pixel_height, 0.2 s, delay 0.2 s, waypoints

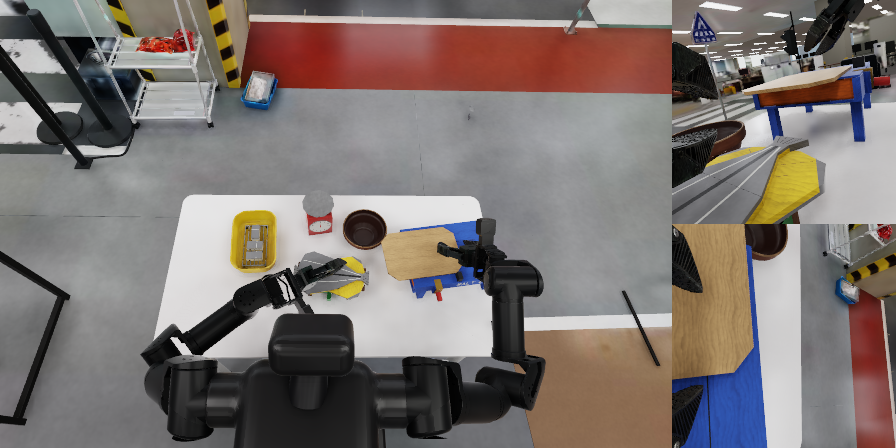R 412 1195 613, -21 71 68, 98 14 16, 82. L 48 1231 547, 83 25 49, -31 95 3, 30. Camera 1374, 2 87 49, 100 -2 0

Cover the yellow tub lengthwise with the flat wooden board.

R451242180500500500500 L357268141497505484499
